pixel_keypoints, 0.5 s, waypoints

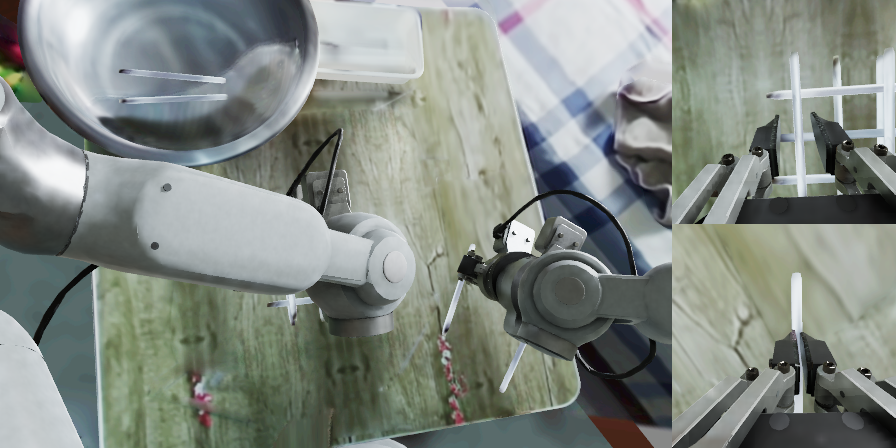R 189 74 929, -14 4 99, 89 44 11, 7. L -65 37 840, -28 3 96, 95 -8 29, 26. Camera 848, 25 -28 -93

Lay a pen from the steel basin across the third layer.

R660568446619560453631567453 L429411404444442418406419425
